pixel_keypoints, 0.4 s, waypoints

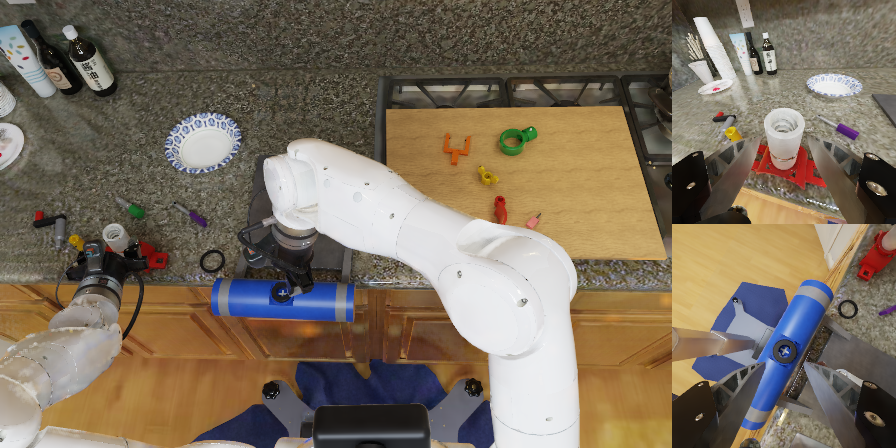R -93 100 944, -17 57 80, -43 -78 46, 47. L -455 33 1073, -18 -51 84, 98 -15 12, 59. Camera 1031, -7 -48 -87

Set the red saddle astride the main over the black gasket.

R457529500458606499442557501 L273575501289523498279525505
